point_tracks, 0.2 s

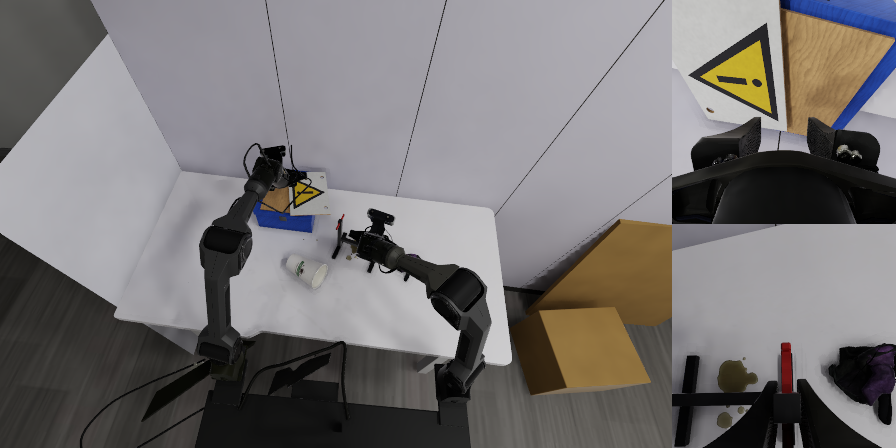R 133 50 1094, 23 -3 97, 92 33 -21, 12. L -167 -137 1145, 5 4 100, -99 10 5, 42. Camera 1090, 2 -52 -85
0: (373.7, 243.1, 0.977)
1: (373.7, 238.3, 1.097)
2: (383.4, 241.8, 1.090)
10: (276.9, 175.4, 1.025)
11: (275.7, 183.1, 1.146)
12: (294.3, 181.1, 1.143)

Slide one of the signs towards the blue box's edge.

0: (373.2, 241.5, 0.976)
1: (374.7, 236.6, 1.094)
2: (380.8, 238.9, 1.091)
10: (276.9, 175.0, 1.024)
11: (275.8, 183.0, 1.145)
12: (294.2, 181.1, 1.142)
